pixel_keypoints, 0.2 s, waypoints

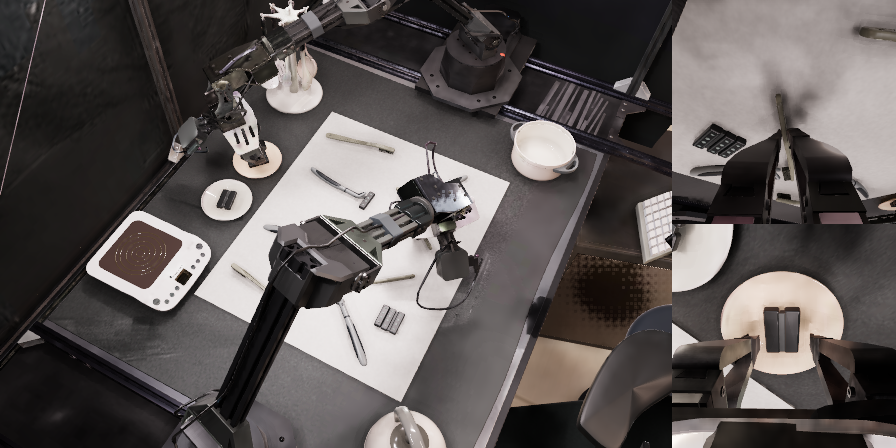R -157 -140 1260, 17 49 85, -35 -78 52, 38. L 158 8 1164, -10 21 97, -96 23 -15, 3. Camera 989, 0 -56 -83

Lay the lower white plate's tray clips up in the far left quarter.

R402342503425417501415383504 L602484500580507500590505500
